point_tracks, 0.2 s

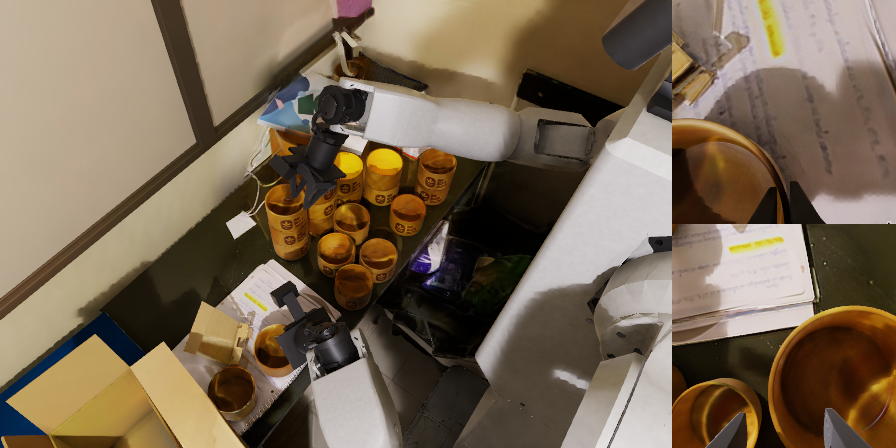R -67 -50 985, -38 76 53, -64 -63 44, 34. L -82 206 958, -39 7 92, 79 -48 38, 6. Camera 974, 0 -58 -82
0: (324.0, 147.6, 0.920)
1: (310.3, 206.9, 0.973)
2: (293.7, 190.4, 0.996)
10: (315.6, 340.3, 0.848)
11: (299.0, 327.6, 0.963)
12: (287.9, 335.2, 0.953)

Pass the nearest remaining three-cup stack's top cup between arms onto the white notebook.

0: (319.1, 159.3, 0.931)
1: (306.6, 217.5, 0.983)
2: (289.8, 201.0, 1.007)
10: (312.2, 342.1, 0.847)
11: (300.6, 326.0, 0.966)
12: (279.9, 340.1, 0.948)
